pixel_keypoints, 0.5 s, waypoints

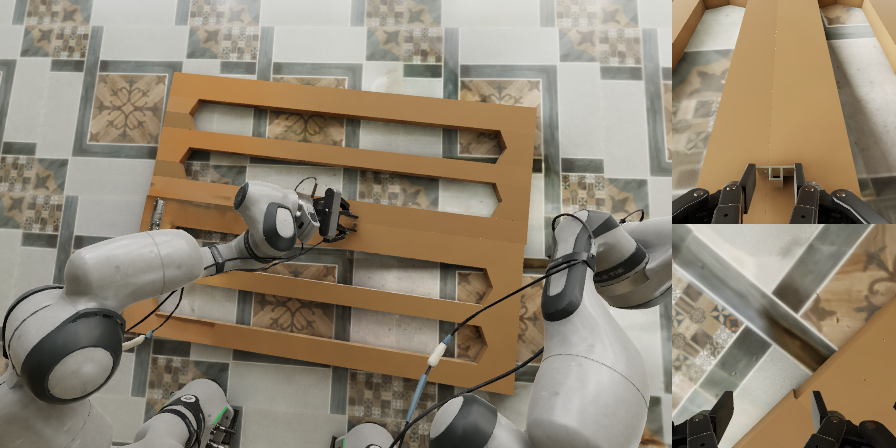R 577 66 845, 6 12 99, -81 59 -2, 68. L 48 -1 963, 75 18 64, -15 98 -10, 37. Camera 1003, -6 -12 -99

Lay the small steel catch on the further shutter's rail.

R758535500737525500712552500 L484487491516505493517495489
